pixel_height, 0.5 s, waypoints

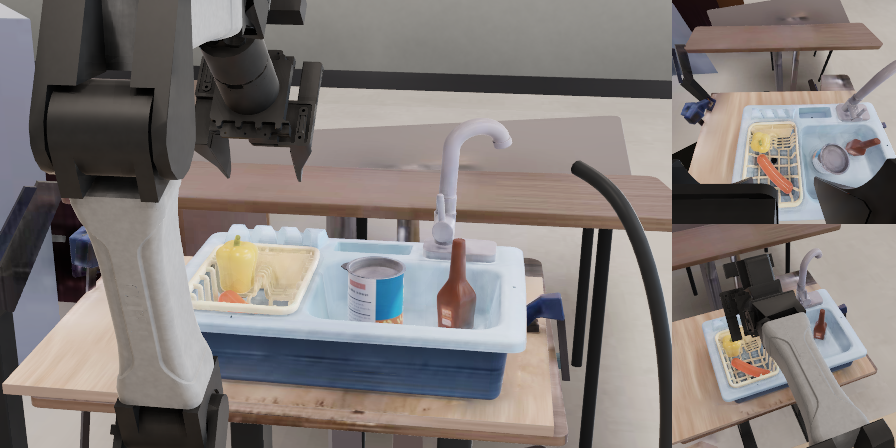R -77 312 1041, 13 68 72, 98 -1 -18, 74. Camera 540, 0 34 94, 100 0 0

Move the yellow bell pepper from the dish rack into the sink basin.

R242195184468513508500
